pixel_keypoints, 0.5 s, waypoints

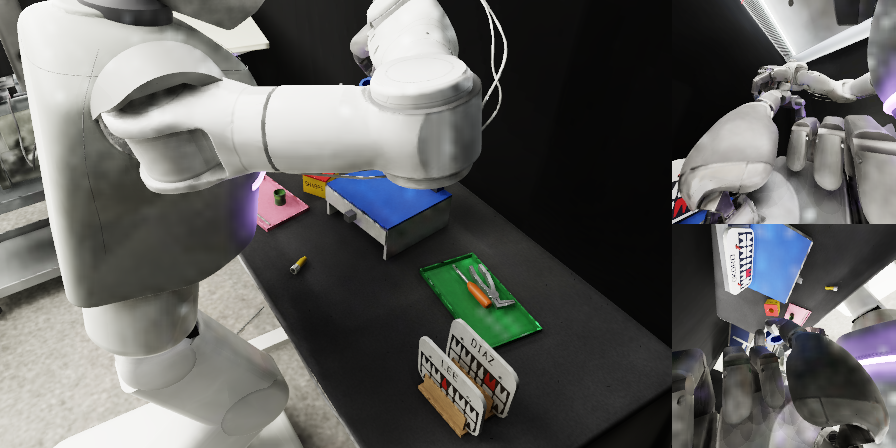R 79 -265 1003, 23 50 84, 22 81 -54, 9, tips -45 -85 192, -43 -100 192, -30 -74 98, -9 -79 96, 11 -86 85. L -69 -213 1022, 27 -56 -78, 22 83 -51, 15, tips -47 82 193, -47 108 195, -25 80 101, -5 81 94, 14 86 83. Camera 819, 0 -77 -63

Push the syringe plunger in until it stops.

R503207478512273486517298476t496507504i498494503r500500500 L452396500465341504464329496t500500500
